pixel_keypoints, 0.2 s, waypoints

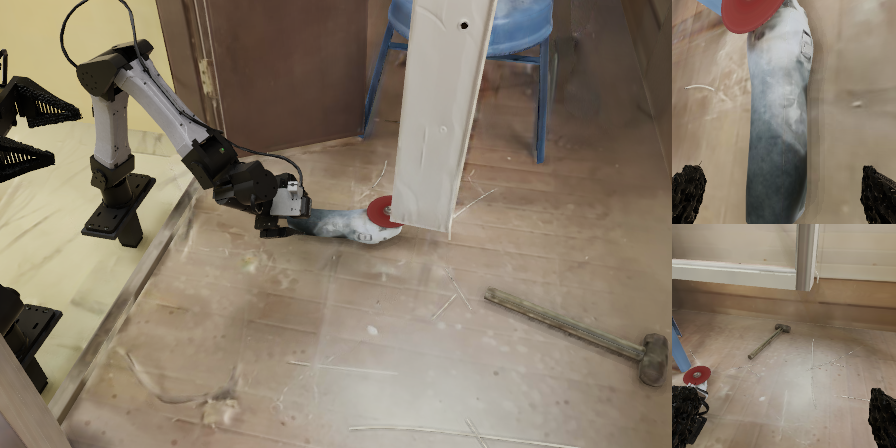R -348 -112 752, 99 10 8, -1 70 -71, 94. L -76 -23 1252, 70 21 69, -9 98 -20, 83. Camera 956, 0 -73 -69

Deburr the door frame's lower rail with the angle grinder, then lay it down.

R132346498237322498207402498 L421462500465515500469447499
